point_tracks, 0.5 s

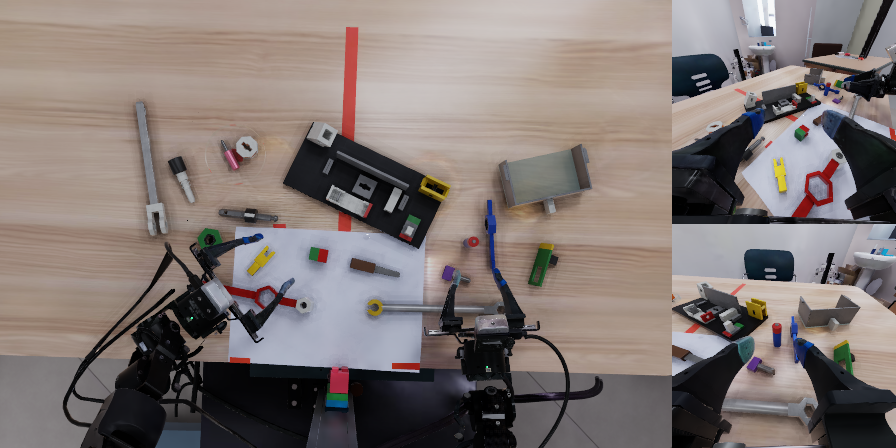R 209 74 1145, -5 -97 24, 100 -6 -2, 49. L -88 51 1099, 81 -58 6, 58 81 -4, 70. Camera 1209, 0 -7 -100
0: (484.5, 355.3, 1.117)
1: (453.5, 274.9, 1.146)
2: (499.9, 272.3, 1.145)
10: (204.4, 309.0, 1.091)
11: (292.2, 285.7, 1.097)
12: (255.6, 233.9, 1.101)

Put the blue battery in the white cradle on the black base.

0: (481.2, 353.6, 1.133)
1: (453.3, 273.6, 1.163)
2: (498.7, 272.5, 1.162)
10: (206.5, 309.1, 1.092)
11: (294.2, 286.2, 1.097)
12: (258.2, 234.6, 1.101)
